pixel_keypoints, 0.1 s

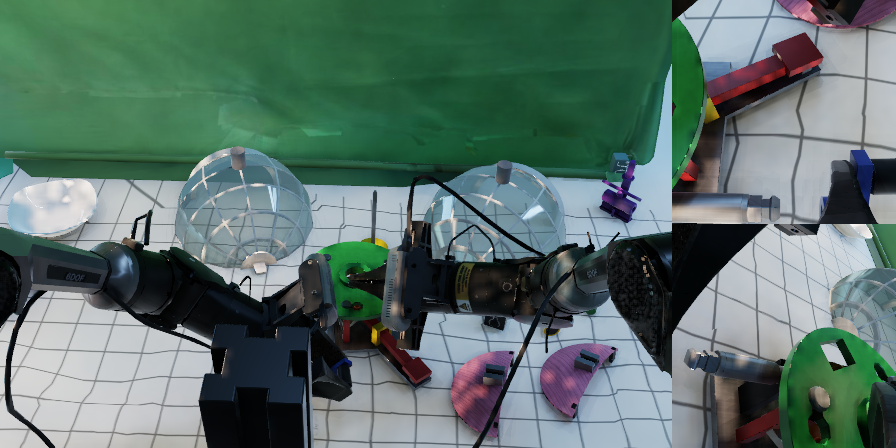R 31 68 878, -82 -1 58, 12 -98 15, 0. L 3 166 821, 71 49 50, 11 63 -77, 31. Camera 718, 0 -77 -64

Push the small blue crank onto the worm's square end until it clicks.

R618599503526604504528579504 L421648507507734512503690502
